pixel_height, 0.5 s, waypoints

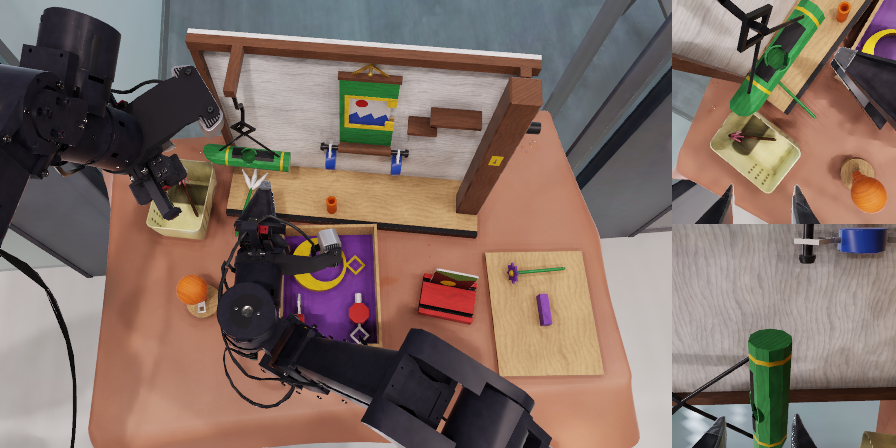R -99 664 300, 3 3 100, -2 100 -3, 32. L -194 564 301, 22 92 32, 51 17 -84, 27. Camera 813, -1 93 37, 100 1 0

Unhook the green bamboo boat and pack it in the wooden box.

R261188149502501504501 L171161249500500500501
